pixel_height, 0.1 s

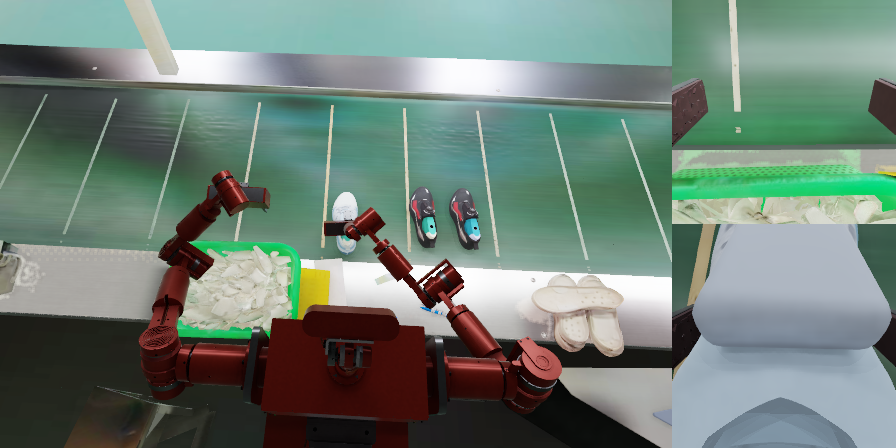R 54 1278 654, -3 85 53, 100 1 5, 94. L -259 1117 626, 2 96 28, 100 -1 -5, 94. Camera 1298, 1 89 46, 100 -1 0

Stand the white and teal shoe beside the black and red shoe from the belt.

R346224019500500500500 L251208180500500500499
